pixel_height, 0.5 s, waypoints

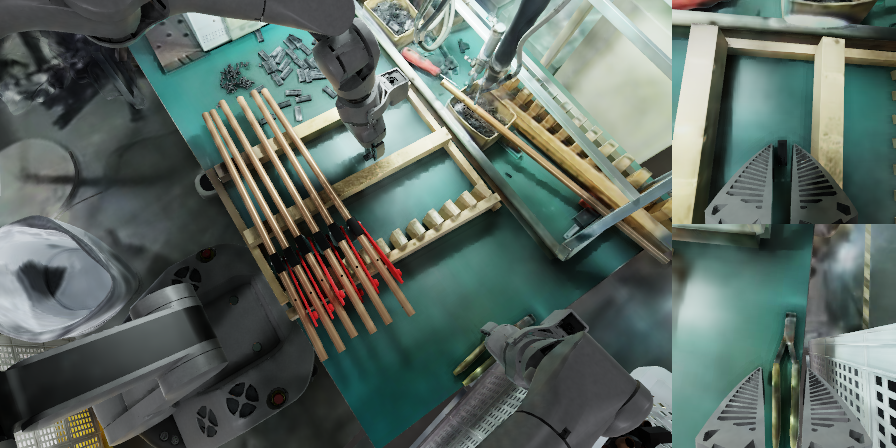R 317 827 9, 13 98 12, 63 1 -78, 61. L 82 828 429, 19 98 2, 54 -9 -83, 26. Camera 850, 0 96 29, 100 0 0

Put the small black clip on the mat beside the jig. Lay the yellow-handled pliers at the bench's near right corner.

R499346021499499501499 L373150020500500500501
